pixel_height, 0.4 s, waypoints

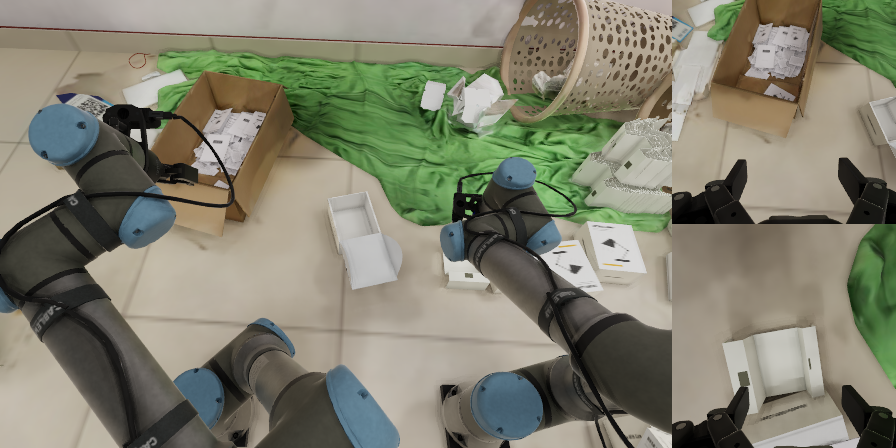R 365 928 516, 0 100 5, 20 -5 98, 88. L -333 624 486, 1 88 47, 100 -2 0, 88. Camera 1048, 0 85 53, 100 0 0

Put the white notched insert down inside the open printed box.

R470252085494482499500
